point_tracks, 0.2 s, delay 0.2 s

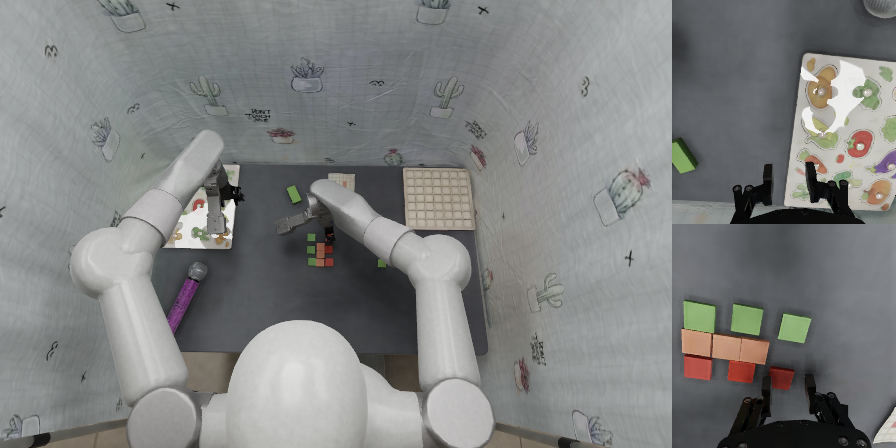R -25 28 1269, 0 34 94, -25 -91 33, 31. L -305 -63 1177, -1 36 93, -99 12 -6, 31. Camera 1223, 1 -36 -93
0: (327.1, 219.6, 1.156)
1: (330.0, 240.9, 1.260)
2: (326.0, 225.6, 1.277)
10: (218.2, 182.8, 1.065)
11: (219.9, 202.7, 1.176)
12: (237.9, 200.7, 1.179)

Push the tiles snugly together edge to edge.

0: (323.9, 218.0, 1.156)
1: (329.9, 237.2, 1.263)
2: (321.4, 224.1, 1.277)
10: (218.2, 182.8, 1.065)
11: (219.9, 202.8, 1.175)
12: (237.7, 200.8, 1.178)
